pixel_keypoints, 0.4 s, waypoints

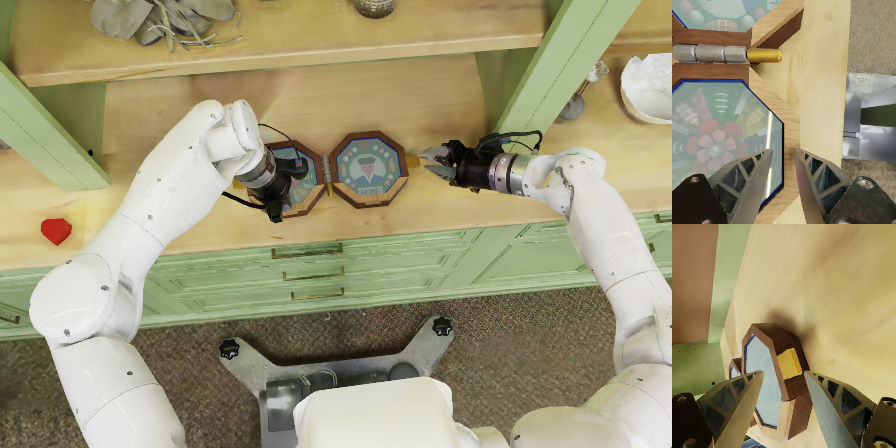R 183 -121 1088, -73 -19 65, 48 53 70, 38. L -99 -45 1065, 26 31 92, 17 92 -35, 18. Camera 1233, 0 -34 -94

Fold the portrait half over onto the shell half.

R642422500584400502593423498 L405423465433467471429445469
